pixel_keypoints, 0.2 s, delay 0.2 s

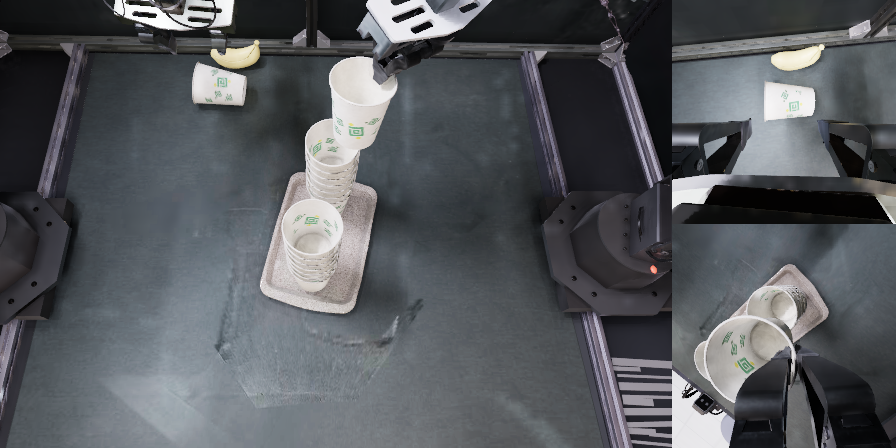R 51 -166 517, -42 29 86, 72 -47 51, 2. L -209 -264 704, -2 3 100, 100 9 2, 62. Camera 711, 5 -40 -92

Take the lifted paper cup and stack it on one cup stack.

R610234437536338458547328453 L352164593399237577345235574
